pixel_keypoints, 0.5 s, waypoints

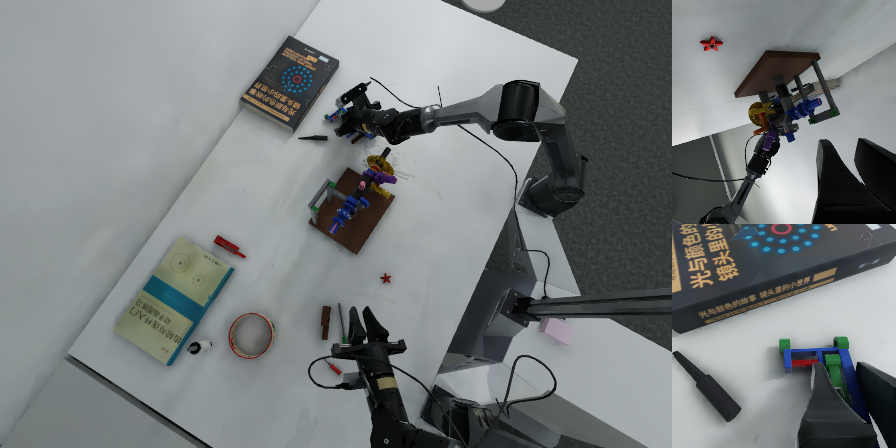R 26 -310 964, -46 -39 80, 79 -59 16, 27. L 48 180 674, -20 -71 68, -93 -7 -35, 22. Camera 876, 0 -26 -97

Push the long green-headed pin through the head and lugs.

R532335447503331453514321451 L541727500514636500533635500
